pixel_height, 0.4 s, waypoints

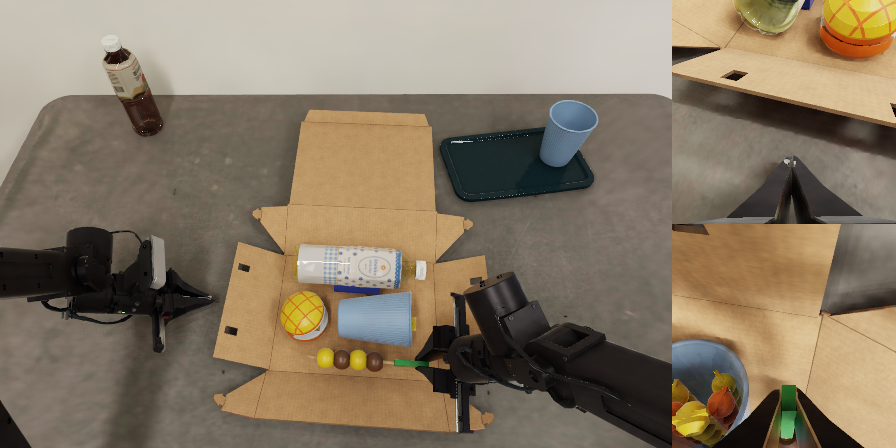R 110 674 229, -50 84 21, -7 20 -98, 8. L -215 697 341, 80 57 20, 24 0 -97, 0. Camera 718, -1 82 57, 100 1 0

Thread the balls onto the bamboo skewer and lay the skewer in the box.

R420362048502500502492 L206301020
